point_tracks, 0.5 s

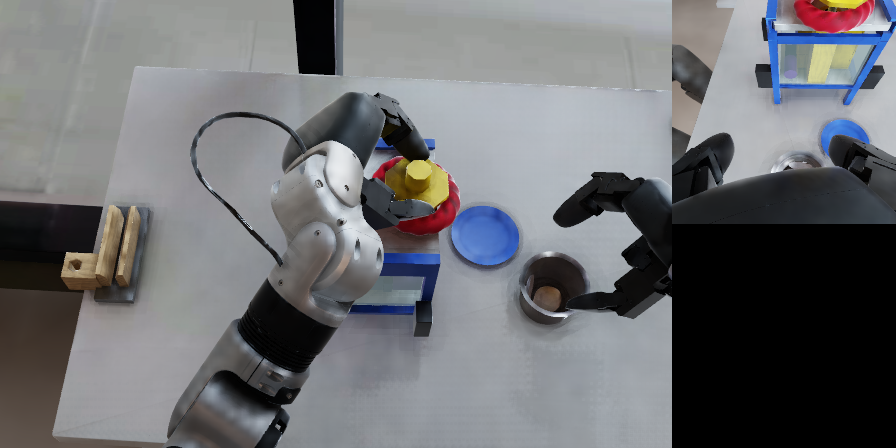R 205 29 715, -75 33 58, 0 -87 49, 70, tips -20 43 130, -22 123 124, -50 42 52. L 70 -38 691, 67 39 63, 2 -86 51, 44, tips -3 48 123, 0 104 125, 41 35 57. Camera 773, -1 -49 -87
0: (709.6, 211.3, 0.645)
1: (578.2, 304.9, 0.693)
2: (563.7, 213.4, 0.737)
3: (-0.020, 0.043, 0.130)
4: (-0.022, 0.123, 0.124)
5: (-0.050, 0.042, 0.052)
10: (321.9, 112.4, 0.615)
11: (417.3, 148.5, 0.708)
12: (419.9, 212.0, 0.675)
13: (-0.003, 0.048, 0.123)
14: (0.000, 0.104, 0.125)
15: (0.041, 0.035, 0.057)

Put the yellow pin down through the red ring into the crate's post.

0: (709.5, 210.9, 0.645)
1: (578.8, 307.7, 0.691)
2: (563.3, 210.7, 0.738)
10: (258.0, 86.4, 0.578)
11: (368.3, 124.3, 0.672)
12: (368.5, 197.8, 0.636)
